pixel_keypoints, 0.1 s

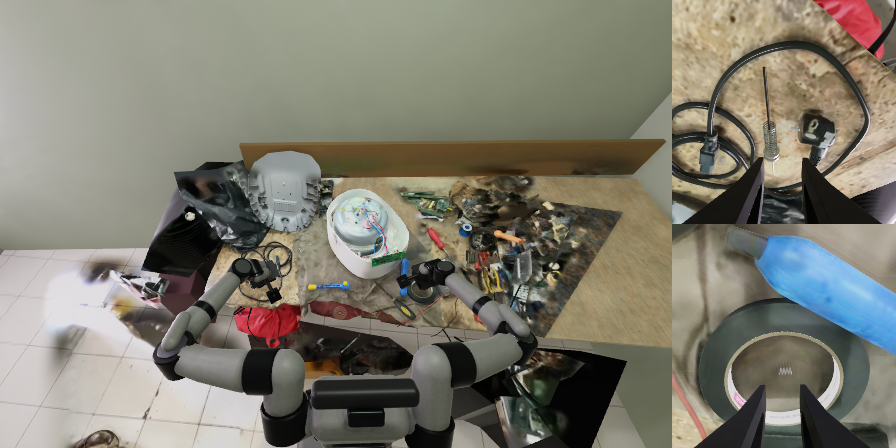R 335 245 1202, 4 62 79, -30 -74 60, 20. L -271 212 1149, -15 41 90, -85 41 -33, 22. Camera 1135, 0 -63 -78

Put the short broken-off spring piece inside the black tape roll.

R594567462591599461585581468 L427571500423588498435579502
